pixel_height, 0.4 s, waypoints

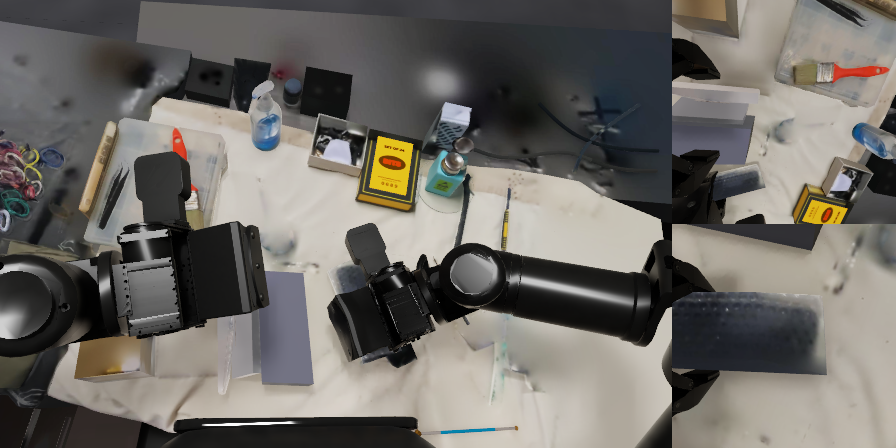R 167 829 123, 0 100 0, 93 0 37, 65. L -68 644 149, 16 96 25, 97 -20 14, 72. Camera 846, 12 93 34, 99 -13 0

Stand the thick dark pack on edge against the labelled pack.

R374315087496501510454 L228275209499499492492
